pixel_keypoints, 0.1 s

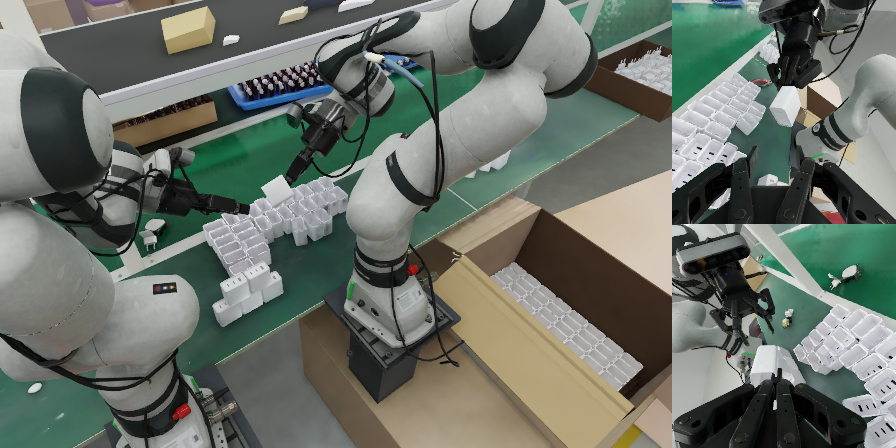R -122 -85 1045, -59 81 -6, -9 0 100, 3. L -212 -31 991, 80 16 57, 58 2 -82, 56. Camera 901, 0 -71 -71

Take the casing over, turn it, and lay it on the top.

R474382502444441494443442487 L355459507417461494404464503
